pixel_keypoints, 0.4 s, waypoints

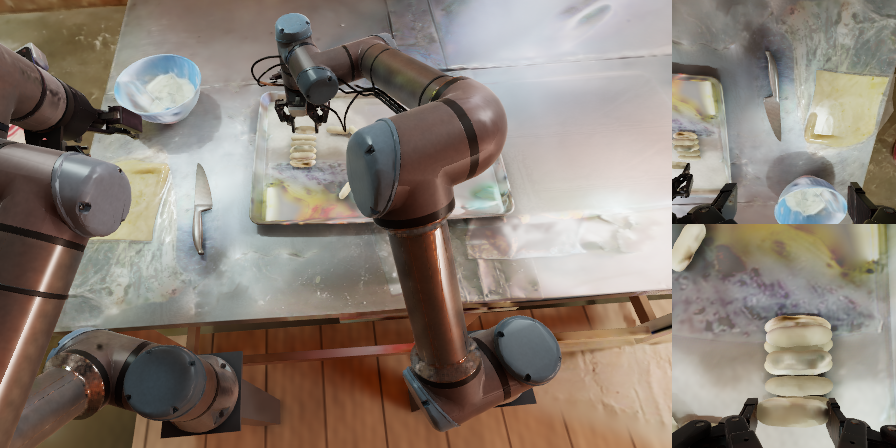R -85 -263 1108, 2 46 89, -100 -3 3, 58. L -383 -151 677, -5 2 100, -100 5 -5, 87. Camera 927, -1 -47 -88

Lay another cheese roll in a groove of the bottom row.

R461310506472358507459358505 L230335500240368500309364500
